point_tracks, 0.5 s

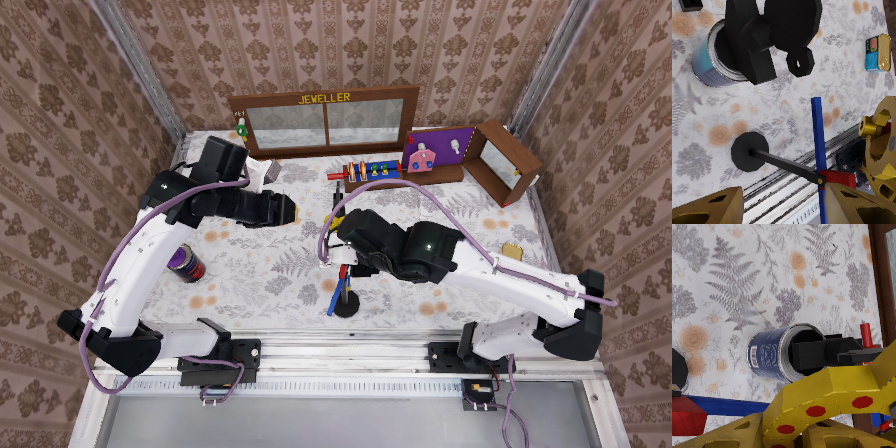R 24 43 754, -41 -6 91, 5 -100 -4, 15. L -100 -16 743, 64 17 75, 77 -8 -64, 34. Camera 947, -4 -50 -86
0: (377.5, 252.4, 0.645)
1: (347.0, 253.5, 0.755)
2: (347.9, 236.7, 0.753)
10: (236.6, 204.0, 0.654)
11: (295.8, 214.9, 0.726)
12: (277.7, 217.5, 0.761)

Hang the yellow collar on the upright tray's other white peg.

0: (412.7, 255.5, 0.684)
1: (380.1, 239.4, 0.791)
2: (383.3, 230.9, 0.788)
10: (267.3, 201.5, 0.641)
11: (314.0, 198.3, 0.737)
12: (291.3, 200.0, 0.760)
